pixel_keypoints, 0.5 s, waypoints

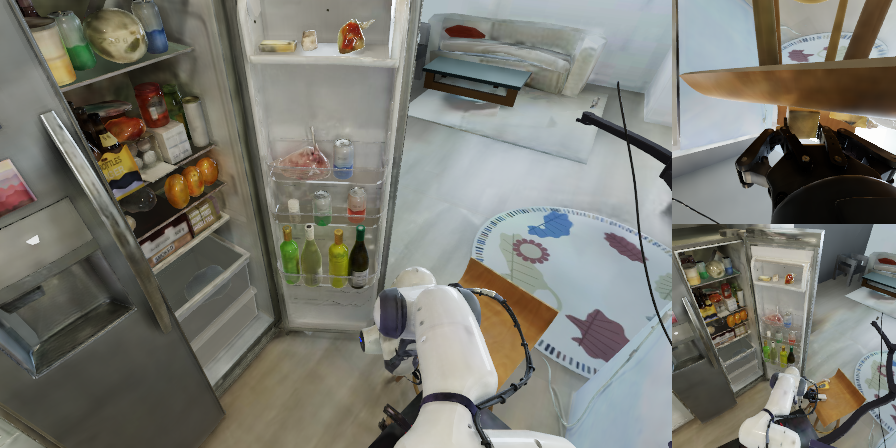R 410 391 1279, 95 4 31, -23 -56 79, 45. Camera 1756, 0 -75 -66

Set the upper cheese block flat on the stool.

R586668499623684487608648512
